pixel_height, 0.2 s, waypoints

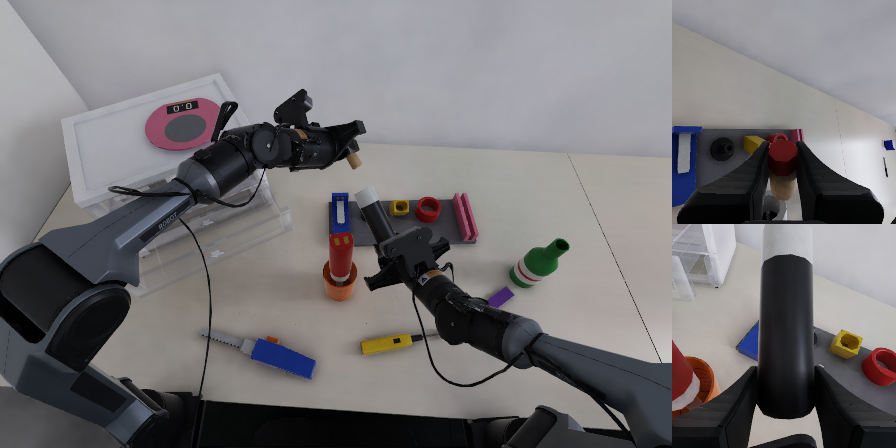R 107 562 303, -33 50 80, 89 -11 44, 41. L 24 440 440, 61 57 56, 72 -68 -9, 19. Camera 709, 1 85 53, 100 -1 0

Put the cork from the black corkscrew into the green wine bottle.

R391247147503499500459 L346148268498501501481
